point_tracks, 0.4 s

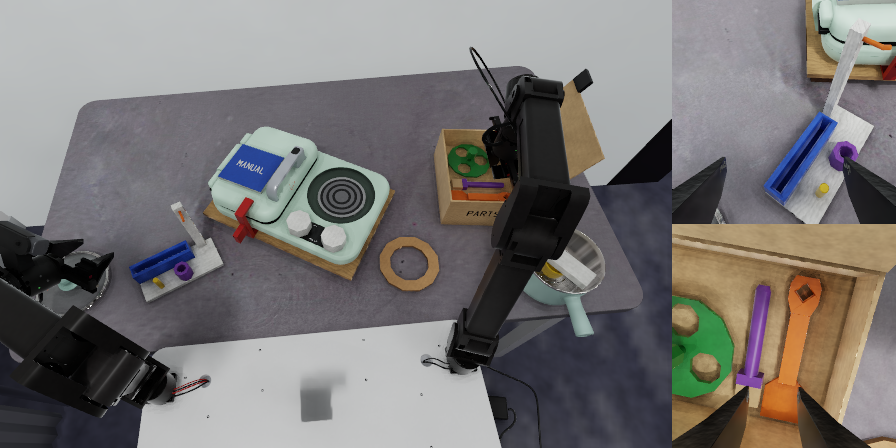R 352 -119 886, 10 38 92, 10 91 -39, 29. L -454 51 745, 32 -32 89, 92 34 -21, 71. Camera 865, -1 -50 -87
0: (511.4, 139.1, 0.775)
1: (492.0, 161.0, 0.895)
2: (497.7, 180.1, 0.876)
10: (28.2, 280.0, 0.639)
11: (112.4, 259.9, 0.736)
12: (73.6, 242.6, 0.755)

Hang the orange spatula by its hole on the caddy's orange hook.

0: (505.8, 142.4, 0.791)
1: (488.3, 167.5, 0.908)
2: (493.1, 186.0, 0.885)
10: (28.1, 280.0, 0.639)
11: (112.5, 259.9, 0.736)
12: (73.3, 242.6, 0.755)
